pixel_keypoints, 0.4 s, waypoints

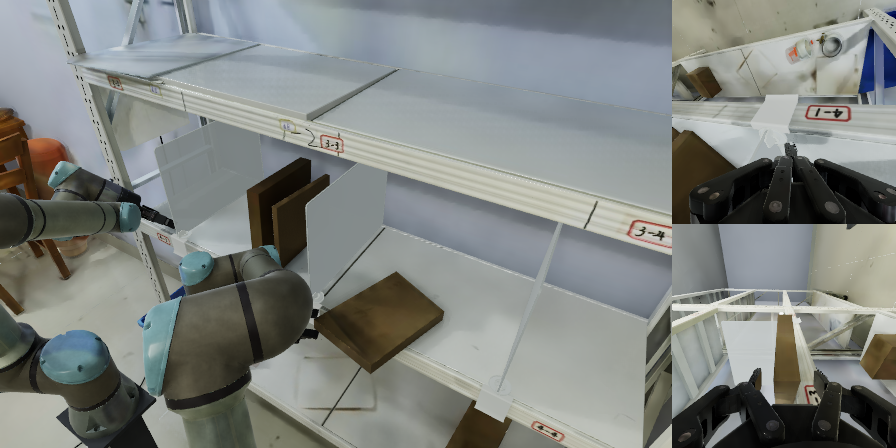R -47 233 961, 98 12 -15, 0 80 60, 69. L -495 -1 1247, 66 40 64, -63 -17 75, 0. Camera 778, 0 -80 -60

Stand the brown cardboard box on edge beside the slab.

R445639495494634497494669493 L298474500336499497337500503
